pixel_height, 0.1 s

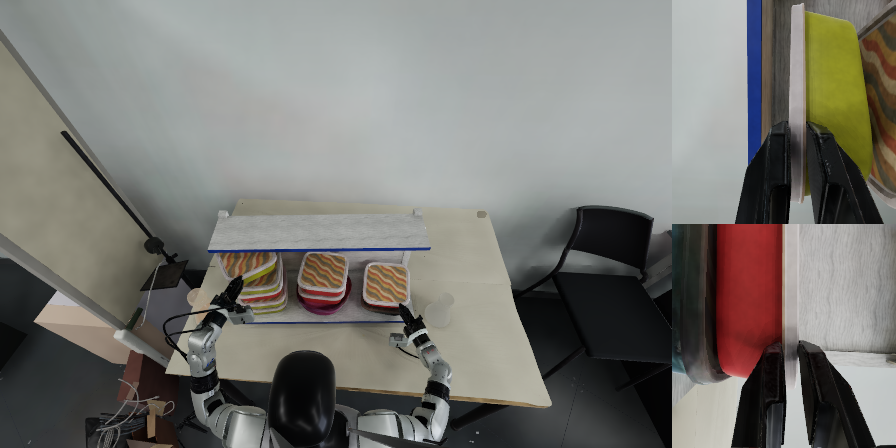R 198 908 428, -40 -3 92, -7 -100 -6, 9. L -277 724 424, 33 0 94, 0 100 0, 9. Camera 1016, -1 76 65, 100 1 0

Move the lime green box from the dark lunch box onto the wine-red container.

R401308107500500500491 L240280292500500500491
